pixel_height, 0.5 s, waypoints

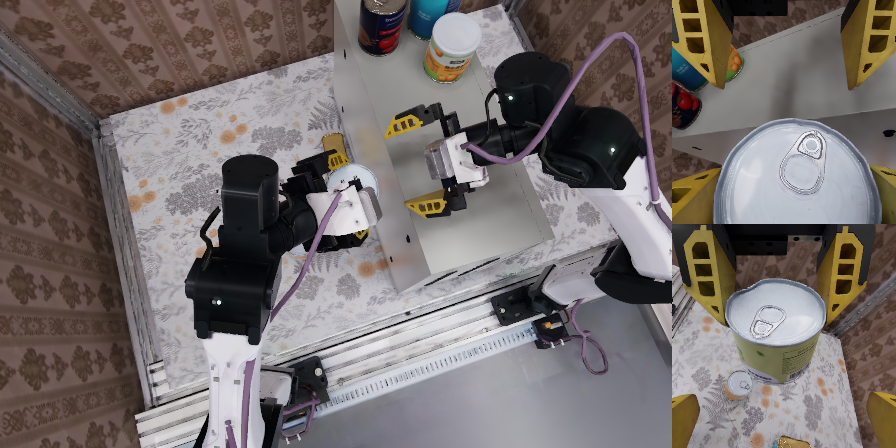R 93 558 218, -90 41 -14, -33 -43 84, 92. L 21 563 187, 69 49 53, 35 41 -84, 74. Camera 1006, 0 97 24, 100 0 0

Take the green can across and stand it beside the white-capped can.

R403169448500500500501 L357190460507506495459
